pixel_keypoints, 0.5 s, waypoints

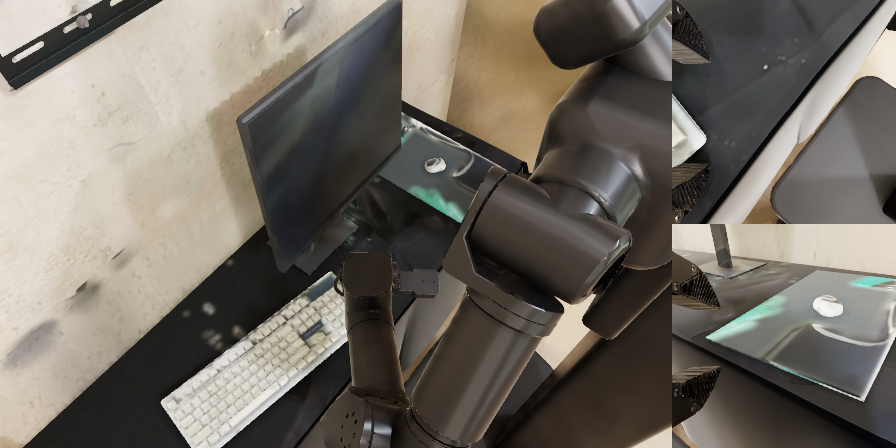R 407 -63 1259, -80 23 56, 58 54 61, 51. L 74 180 1155, 7 39 92, -3 92 -39, 87. Camera 1062, -2 -58 -82

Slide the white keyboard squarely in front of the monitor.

R722440500663447498675474502 L532592499532649500531582498
